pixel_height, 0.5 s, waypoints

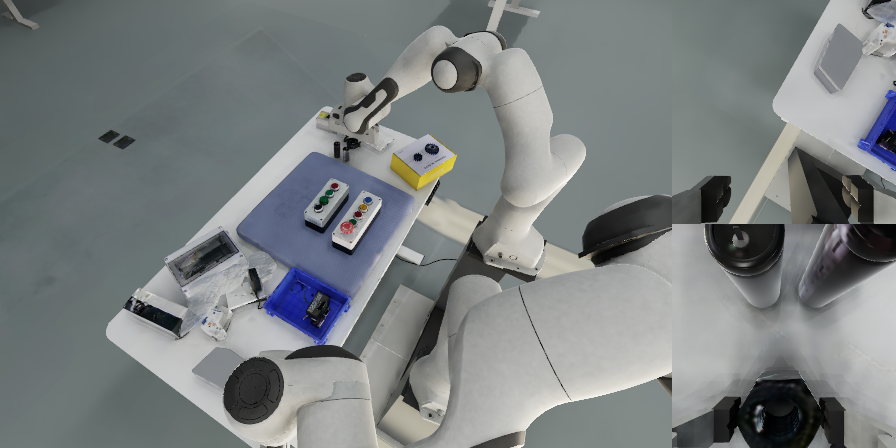R 63 976 1097, -1 100 0, -89 -1 46, 53. L -93 712 80, 0 100 0, 1 0 100, 76. Camera 995, 0 82 58, 100 0 0

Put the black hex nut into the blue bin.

R354129087500501500495 L284422283500500500502
